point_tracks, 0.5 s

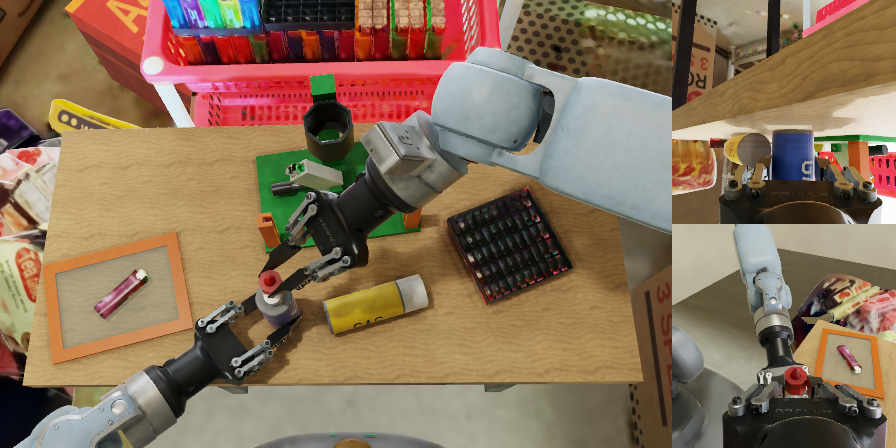R -71 64 699, -70 57 43, -48 -82 31, 24. L -64 105 830, 76 -50 42, -64 -72 29, 44. Camera 1364, -4 -34 -94
0: (348.6, 219.3, 0.647)
1: (279.8, 299.6, 0.693)
2: (261.9, 265.6, 0.706)
10: (209.0, 359.9, 0.780)
11: (271.9, 286.9, 0.840)
12: (302.1, 323.9, 0.821)

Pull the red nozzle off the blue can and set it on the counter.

0: (420.2, 259.7, 0.653)
1: (332.5, 308.6, 0.710)
2: (328.1, 291.6, 0.717)
10: (208.9, 359.9, 0.780)
11: (282.1, 299.3, 0.833)
12: (291.5, 311.0, 0.827)
